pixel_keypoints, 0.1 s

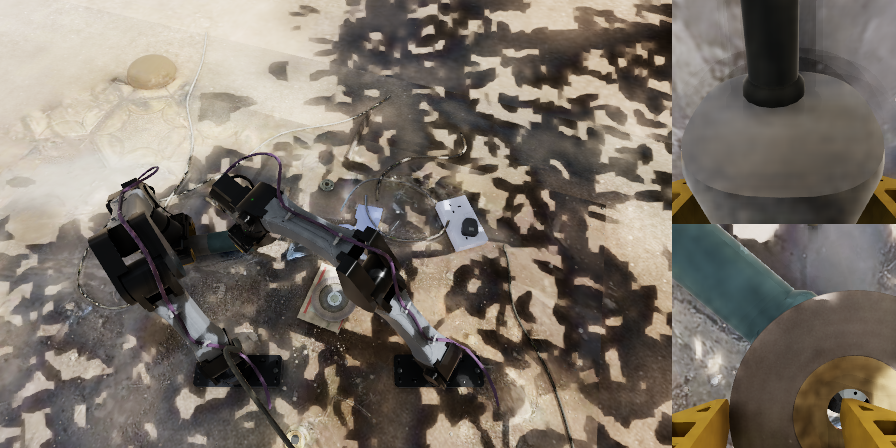R -207 23 922, -26 24 94, 65 -67 35, 50. L -385 60 991, 23 43 87, -17 -87 47, 62. Camera 926, -2 -47 -88

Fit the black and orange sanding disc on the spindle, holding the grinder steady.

R420497508408523511425500505 L329505502357516500357552503
